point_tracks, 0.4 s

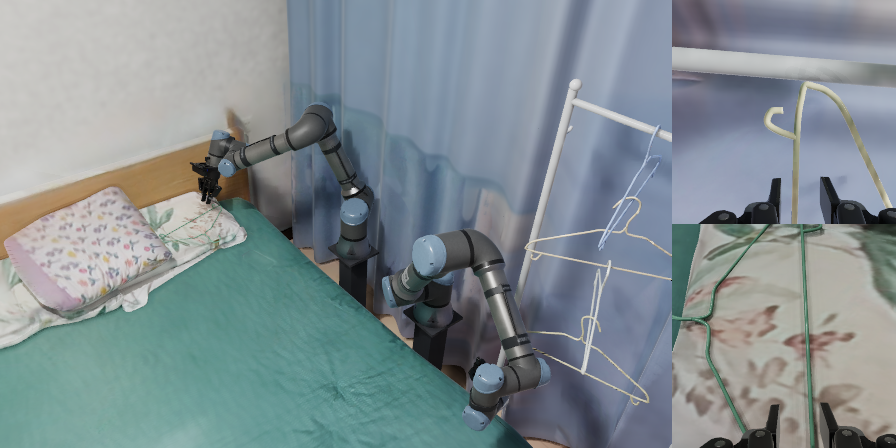R -589 -107 2628, -28 92 28, -76 -39 52, 30. L 586 408 1807, 65 -44 62, -5 -84 -53, 30. Camera 1598, 0 -81 -58
0: (211.7, 175.3, 2.594)
1: (209.6, 202.3, 2.615)
2: (202.4, 198.3, 2.641)
10: (506.3, 378.1, 1.732)
11: (525.2, 349.1, 1.793)
12: (523.2, 360.7, 1.820)

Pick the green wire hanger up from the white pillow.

0: (212.5, 174.8, 2.599)
1: (210.4, 201.7, 2.622)
2: (203.2, 197.6, 2.647)
10: (506.3, 378.1, 1.732)
11: (525.2, 349.2, 1.793)
12: (523.3, 360.7, 1.820)
